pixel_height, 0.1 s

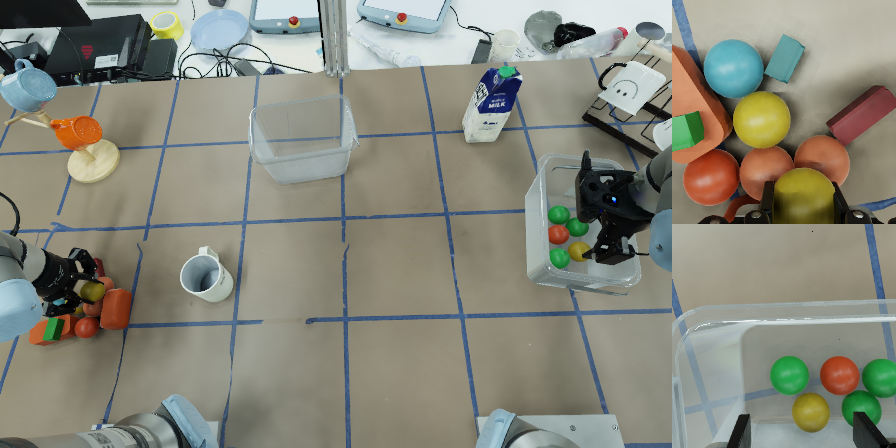R 438 663 261, 0 100 0, 19 0 98, 72. L -559 737 189, 0 100 0, 22 0 97, 38. Camera 795, -5 91 41, 100 5 0

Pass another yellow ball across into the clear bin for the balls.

R579226190500499505499 L079285108500501499462
